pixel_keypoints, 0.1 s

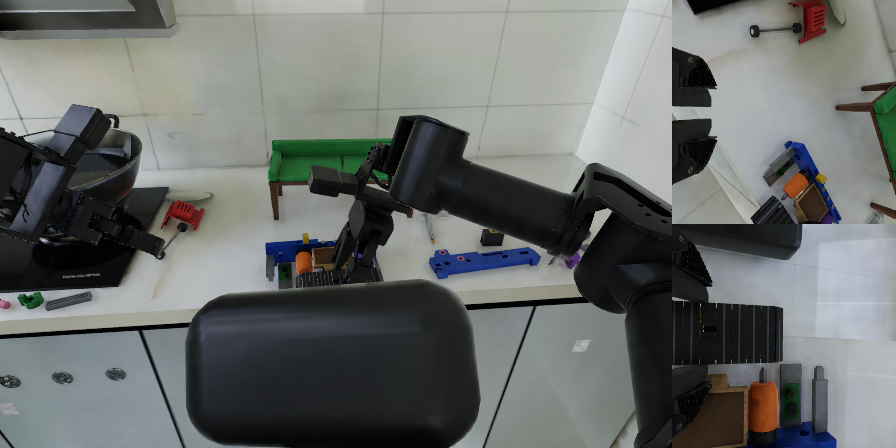R 6 103 774, -38 80 47, -13 -55 83, 56. L -297 31 654, 27 32 91, 90 24 -35, 11. Camera 562, 0 -83 -55

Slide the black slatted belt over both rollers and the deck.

R529503507504588529502571484 L250492500320535499304526501
